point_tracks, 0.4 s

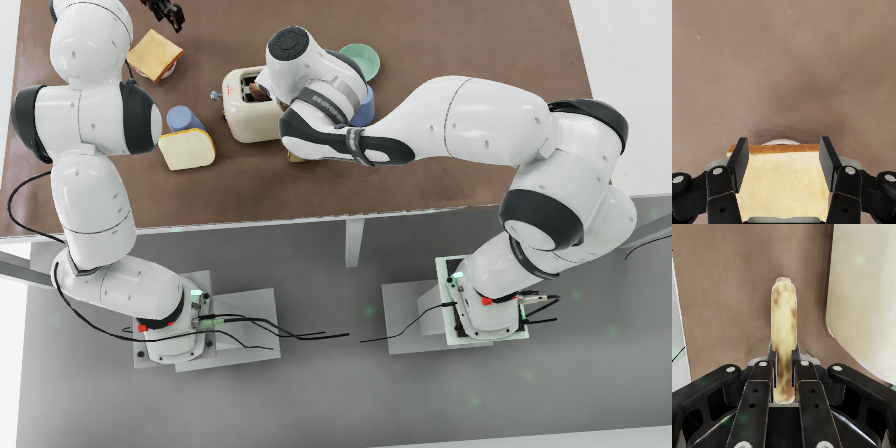R -67 -205 1102, 2 26 96, -14 -95 26, 14. L -436 -524 1247, 1 28 96, 81 57 -17, 60. Camera 1145, -1 -27 -96
0: (302.3, 109.2, 0.986)
1: (307.7, 141.5, 1.097)
2: (305.8, 128.3, 1.106)
10: (151.5, -11.5, 1.132)
11: (180.5, 30.8, 1.240)
12: (157.6, 15.6, 1.254)

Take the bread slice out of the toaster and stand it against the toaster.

0: (297.5, 108.0, 0.994)
1: (302.6, 140.7, 1.105)
2: (300.9, 127.9, 1.114)
10: (151.5, -11.6, 1.132)
11: (180.5, 30.7, 1.240)
12: (157.6, 15.6, 1.254)
